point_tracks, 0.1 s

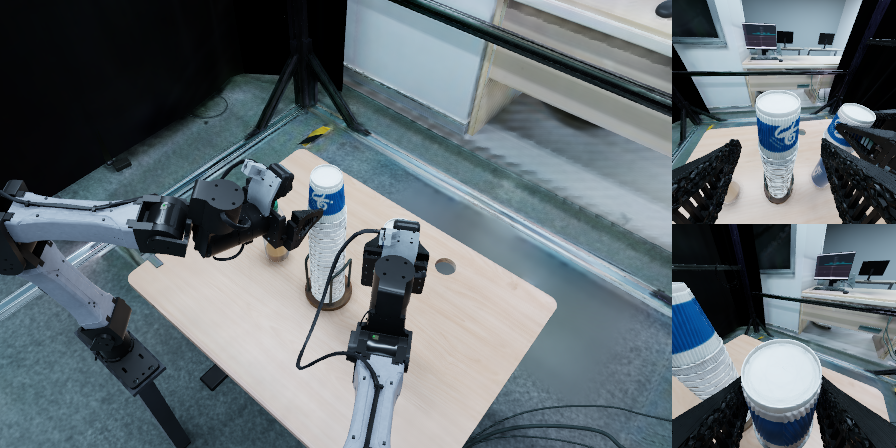R 108 30 923, 18 -63 75, 98 14 -12, 60. L -60 -40 911, 74 -33 58, 66 56 -51, 85. Camera 1026, 1 -64 -77
0: (391.0, 290.8, 0.833)
1: (375.4, 237.6, 0.928)
2: (420.9, 244.2, 0.919)
10: (242.8, 224.4, 0.841)
11: (320.9, 217.8, 0.884)
12: (283.1, 185.2, 0.938)

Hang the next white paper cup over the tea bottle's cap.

0: (390.4, 298.9, 0.831)
1: (375.5, 244.5, 0.925)
2: (419.7, 251.2, 0.916)
10: (239.0, 219.1, 0.837)
11: (317.1, 216.7, 0.884)
12: (280.8, 182.1, 0.935)
